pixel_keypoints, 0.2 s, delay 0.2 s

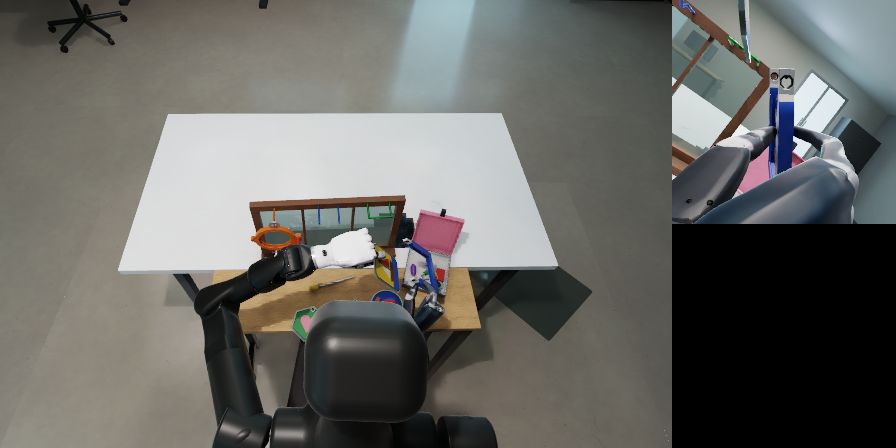R 231 159 1080, -7 -96 26, 79 -21 -57, 13, tips 1 94 166, 1 131 180, -12 97 120, -32 101 120, -51 103 118. L 109 94 992, 62 24 75, 77 -39 -51, 3, tips -13 116 153, -13 149 158, 5 116 106, 20 117 104, 41 119 104. Camera 1200, 1 -56 -83

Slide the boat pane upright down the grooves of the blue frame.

R589654500580588496587586503t500499500i500500500 L522537492550541502544544498t500500500i500500500m500500500
